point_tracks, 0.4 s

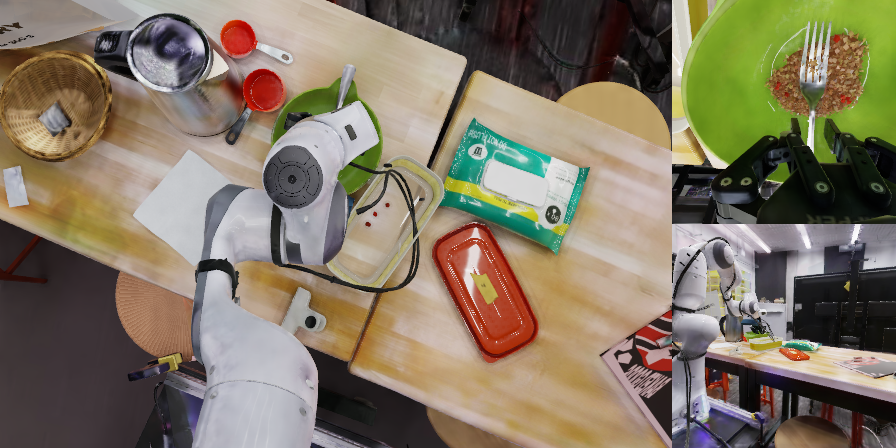R -5 -169 942, 13 -34 93, -94 -33 1, 33. Camera 991, 0 -4 -100
0: (322.2, 139.2, 0.831)
1: (347.5, 130.3, 0.942)
2: (318.5, 120.2, 0.943)

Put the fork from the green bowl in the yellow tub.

0: (323.1, 139.7, 0.831)
1: (348.2, 129.0, 0.941)
2: (319.0, 119.4, 0.942)
